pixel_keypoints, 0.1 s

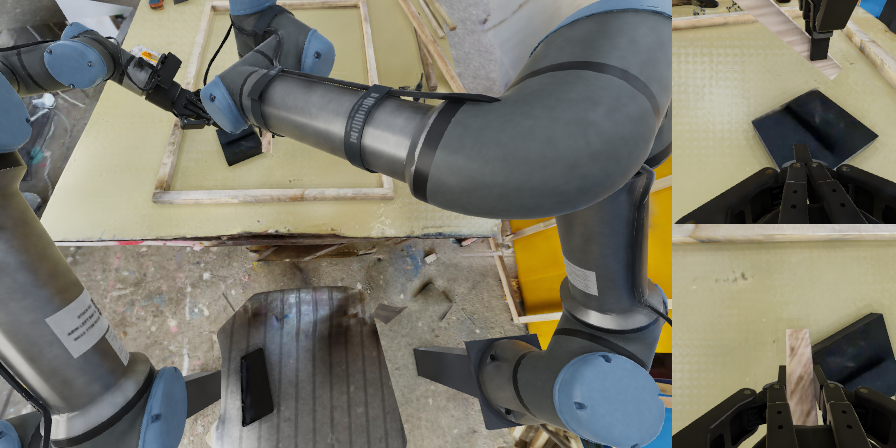R -176 -237 724, -14 42 90, -99 -4 -13, 25. L -314 -268 765, 74 37 57, -11 89 -43, 0. Camera 648, 5 -38 -93

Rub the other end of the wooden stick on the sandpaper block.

R433300522440367501432365507 L336307487383353488385345488
